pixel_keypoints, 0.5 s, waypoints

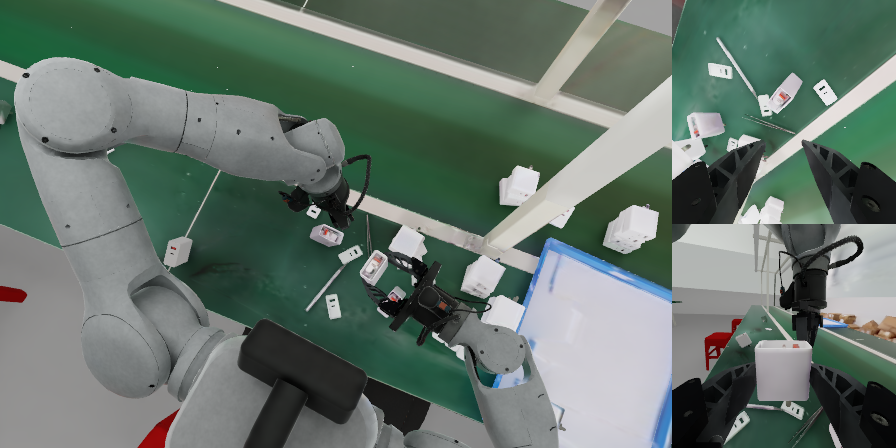R 78 89 855, -79 -53 31, 60 -78 20, 55. L 12 -27 923, 22 33 92, -34 -85 39, 43. Camera 1014, 0 -30 -95

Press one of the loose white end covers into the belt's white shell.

R594624501536580506547559496 L480438601473457587496482599
